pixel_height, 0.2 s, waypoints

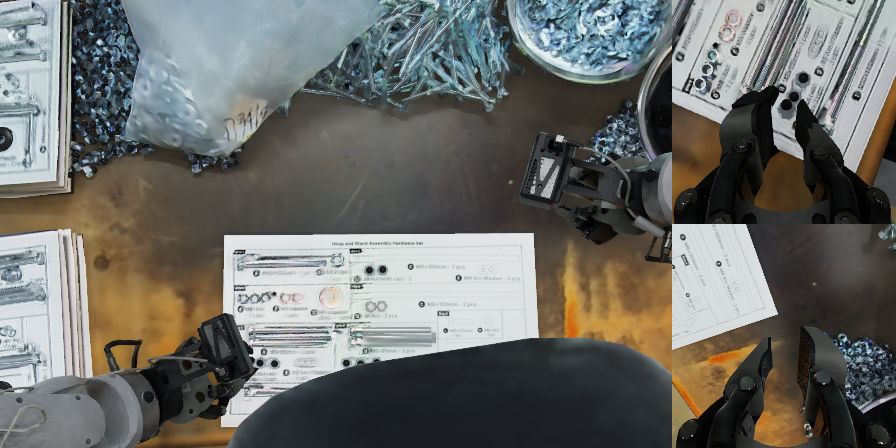R 256 905 189, -40 91 13, 31 0 95, 20. L -112 1021 13, 66 69 30, 41 0 -91, 13. Camera 1047, 0 98 18, 100 0 0

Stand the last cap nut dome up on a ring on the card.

R568201142500500500499 L244364024500500500487
